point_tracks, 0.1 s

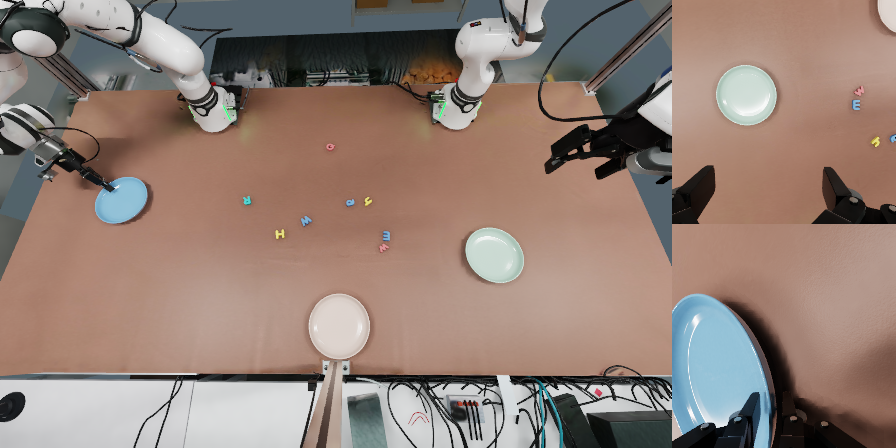R -913 -146 1052, 49 62 61, -61 -26 75, 22. L 445 -98 494, 0 35 94, -99 -12 4, 88. Camera 935, -3 -34 -94
0: (77.0, 165.3, 0.979)
1: (109.5, 188.6, 1.037)
2: (109.9, 187.0, 1.068)
10: (640.9, 127.9, 0.381)
11: (542.0, 168.9, 0.496)
12: (600.9, 175.3, 0.492)

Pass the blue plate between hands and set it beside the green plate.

0: (76.6, 164.3, 0.977)
1: (109.0, 187.8, 1.035)
2: (109.5, 186.2, 1.066)
